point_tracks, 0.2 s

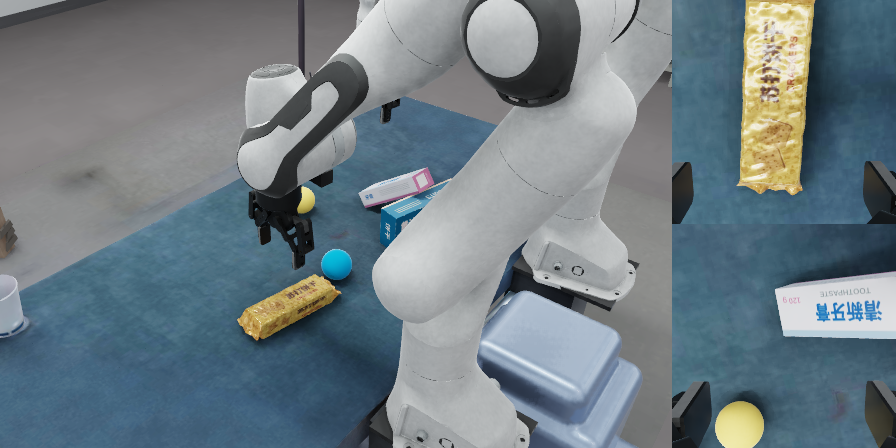R 78 -243 1363, -4 80 60, 59 50 -63, 76. L -95 48 1097, -2 82 58, 68 44 -59, 85. Camera 836, 0 -81 -58
0: (376.5, 57.9, 1.291)
1: (358.7, 102.7, 1.393)
2: (386.7, 120.1, 1.333)
10: (278.8, 193.5, 1.027)
11: (300.7, 266.3, 1.065)
12: (262.7, 238.4, 1.128)

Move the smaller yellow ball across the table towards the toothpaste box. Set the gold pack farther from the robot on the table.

0: (332.6, 79.5, 1.332)
1: (322.8, 121.8, 1.437)
2: (341.5, 140.1, 1.367)
10: (284.5, 217.8, 1.067)
11: (305.1, 287.7, 1.103)
12: (271.1, 258.6, 1.170)
